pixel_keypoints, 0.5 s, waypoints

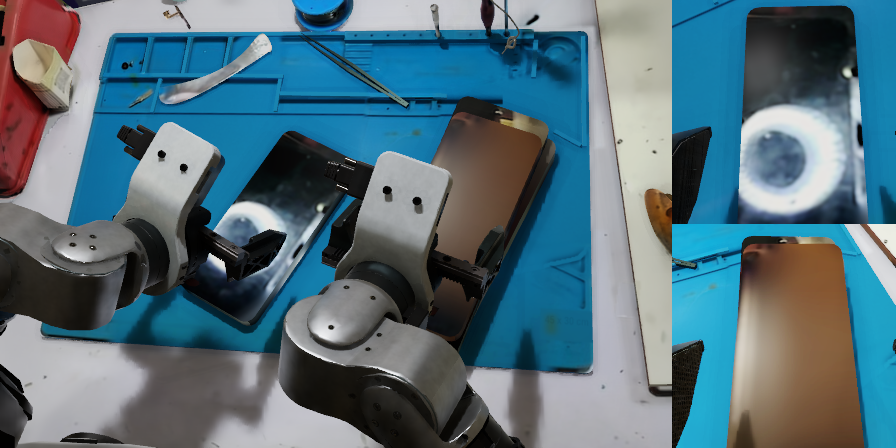R 75 -7 658, 45 -48 76, 89 34 -31, 82. L -79 -10 718, 50 -25 83, 81 46 -36, 82. Camera 707, -18 -38 -91

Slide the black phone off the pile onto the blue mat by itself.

R526630483533449481668523477 L265573456435528449329434454
